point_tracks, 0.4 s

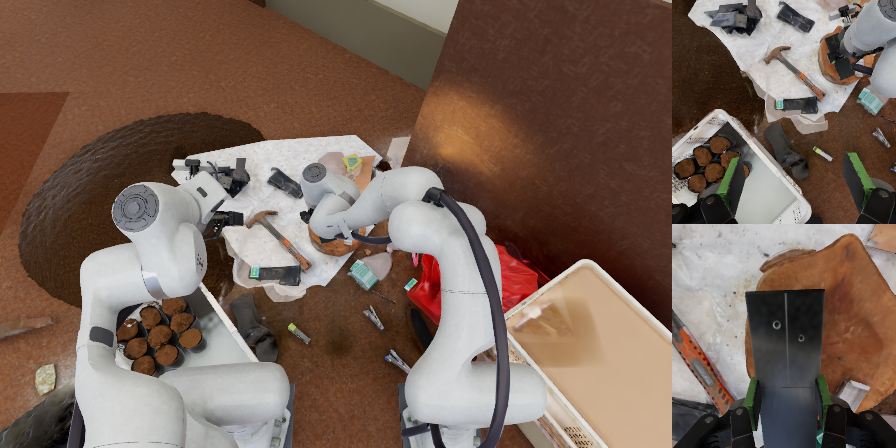R -50 -14 1462, 3 37 93, 95 -30 9, 51. L -268 -7 919, 4 4 100, 100 0 -4, 88. Camera 1369, -2 -52 -86
0: (319.7, 206.1, 1.350)
1: (312.3, 223.0, 1.458)
2: (331.3, 217.0, 1.465)
10: (195.6, 218.2, 0.800)
11: (239.7, 221.0, 0.917)
12: (192.1, 221.1, 0.921)

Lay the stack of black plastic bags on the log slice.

0: (319.4, 207.2, 1.394)
1: (317.3, 222.9, 1.502)
2: (324.8, 220.2, 1.506)
